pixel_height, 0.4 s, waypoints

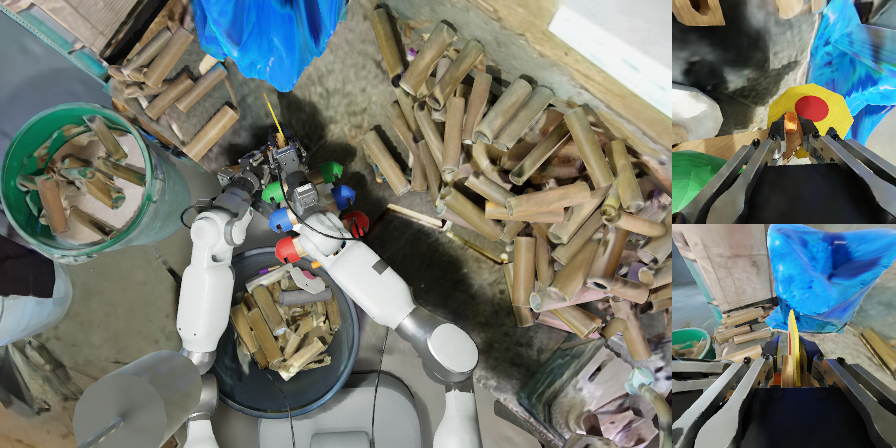R -143 1080 315, -35 32 88, 93 0 37, 29. L -162 1130 280, 32 59 74, -26 -70 67, 16. Camera 1321, 0 100 8, 100 0 0

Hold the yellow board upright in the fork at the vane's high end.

R277128245501501499501 L271148191501501499484
